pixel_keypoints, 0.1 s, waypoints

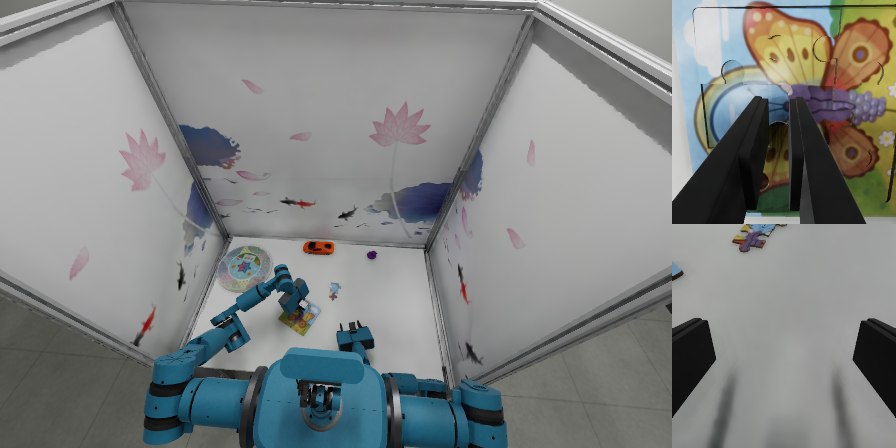R 62 457 1234, -14 -18 97, 99 -12 12, 72. L -165 408 1306, 20 74 65, -55 63 -55, 10. Camera 1294, 1 -65 -76

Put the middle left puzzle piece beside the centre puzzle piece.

R519674500504653500524648500 L460603501467626504469621498
